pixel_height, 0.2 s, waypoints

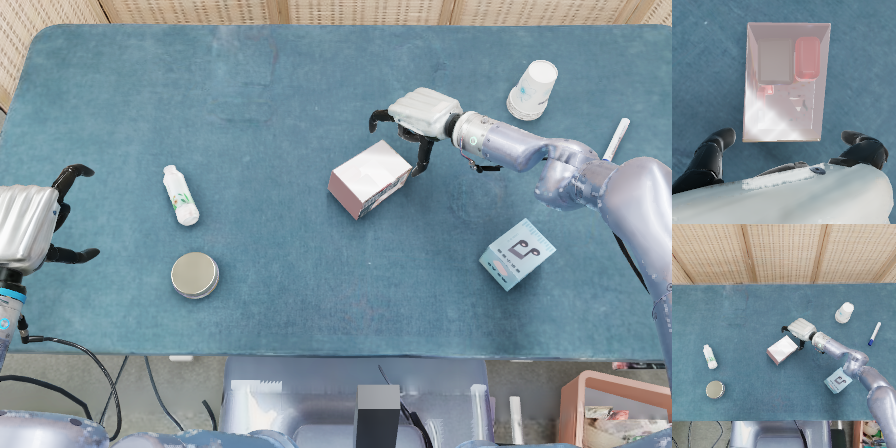R 105 794 489, -35 92 -20, -66 -9 75, 98, tips -2 75 138, -9 158 140, -21 78 98, -34 85 78, -49 82 68. L -334 655 302, 37 80 48, 2 -52 85, 96, tips -11 70 140, -2 154 141, 12 81 93, 28 85 80, 45 83 71. Camera 876, 0 91 40, 100 0 0

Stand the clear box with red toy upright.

R393159064500501500460t501507495i499490502
